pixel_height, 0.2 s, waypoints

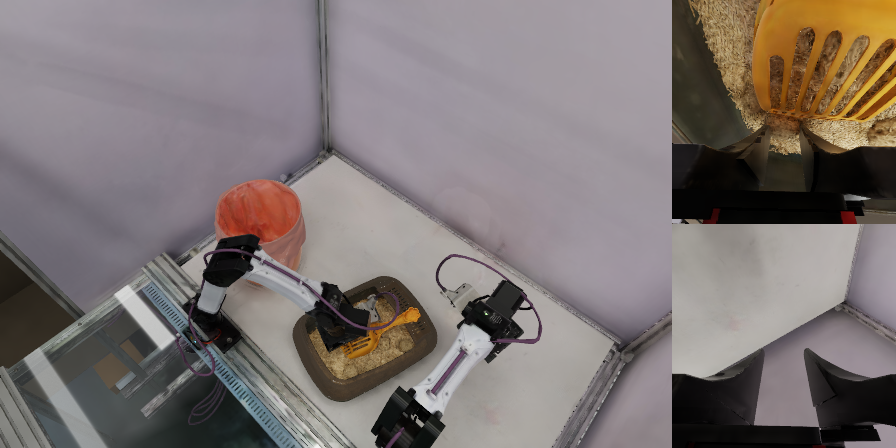R 382 986 411, 34 88 32, 74 -46 49, 51. L -17 1171 504, 16 96 22, 41 14 -90, 37. Camera 1200, 0 79 61, 100 0 0

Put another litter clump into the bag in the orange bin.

R501343215500500500499 L331332076499500499494
